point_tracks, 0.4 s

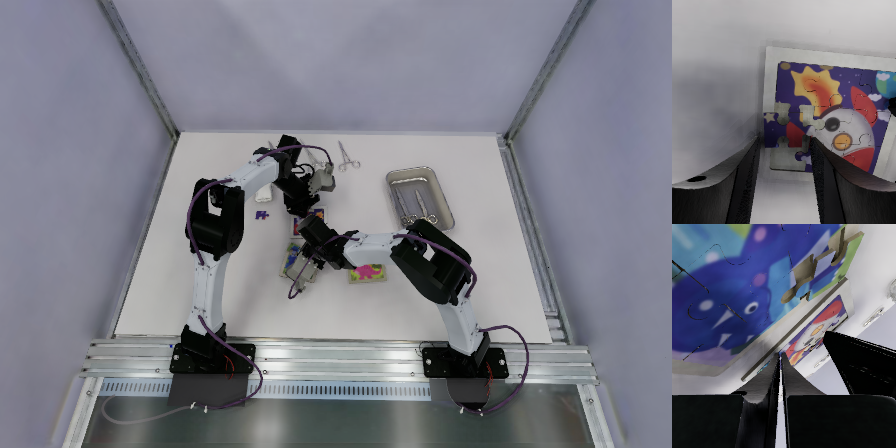R -59 35 1064, -40 -2 92, -73 -60 -33, 0. L -96 -47 1104, 49 40 77, 13 84 -52, 38. Camera 942, 0 -52 -86
0: (331.6, 238.2, 0.954)
1: (318.1, 237.9, 1.067)
2: (313.0, 233.8, 1.060)
10: (280.1, 189.4, 1.011)
11: (305.1, 216.4, 1.089)
12: (303.4, 200.6, 1.119)

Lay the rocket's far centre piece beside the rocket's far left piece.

0: (331.6, 238.6, 0.954)
1: (318.1, 239.4, 1.067)
2: (313.0, 235.4, 1.061)
10: (279.9, 189.6, 1.013)
11: (304.5, 214.1, 1.095)
12: (303.4, 203.6, 1.116)
